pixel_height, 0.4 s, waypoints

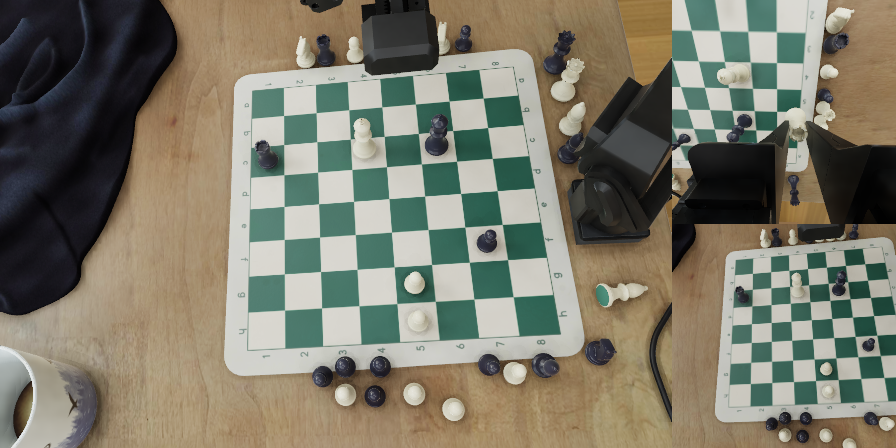R 12 461 374, 1 100 -1, -4 1 100, 12. Camera 563, -10 93 35, 99 10 0

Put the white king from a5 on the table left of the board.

R379044102500501501488
